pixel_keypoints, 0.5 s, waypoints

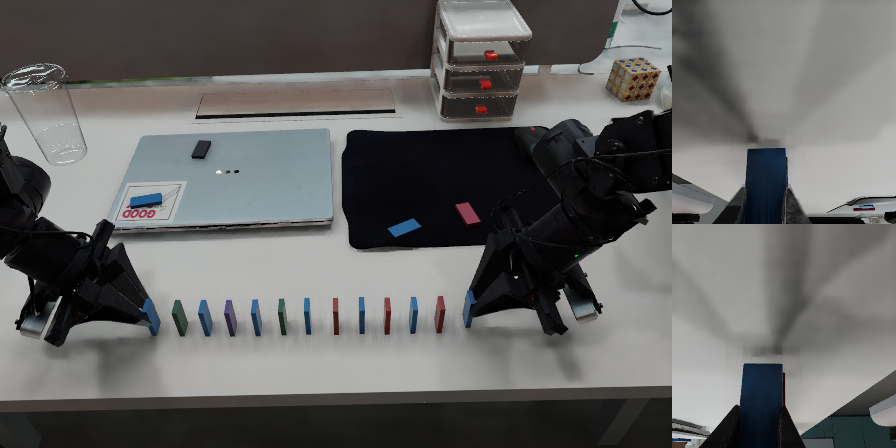R 161 88 605, -56 62 55, 1 67 -75, 19. L -224 99 611, 62 58 53, -1 -67 75, 20. Camera 520, -3 -74 -68

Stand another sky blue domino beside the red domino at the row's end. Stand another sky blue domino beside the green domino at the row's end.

R718527504635611492638632516 L218548507313622495308643519
